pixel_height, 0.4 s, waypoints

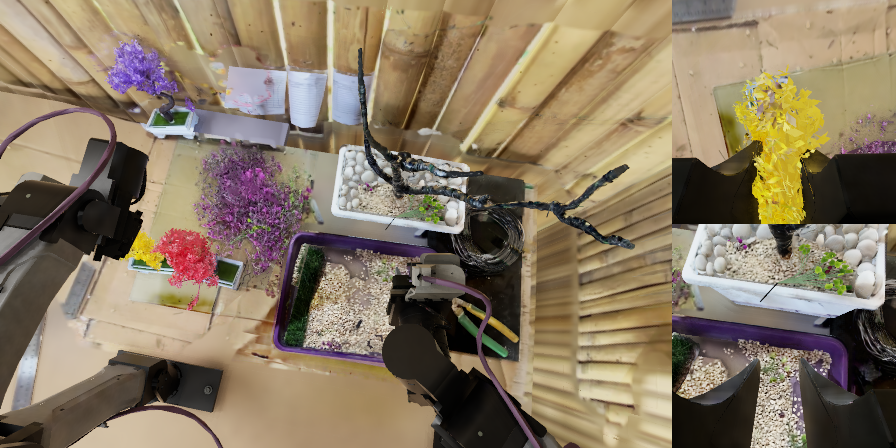R 110 573 88, 0 39 92, 100 0 0, 29. L -372 594 153, -61 77 18, 31 2 95, 16. Camera 763, -1 96 28, 100 1 0

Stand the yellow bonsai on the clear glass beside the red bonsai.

R408272190500500500501 L118237168500501500539
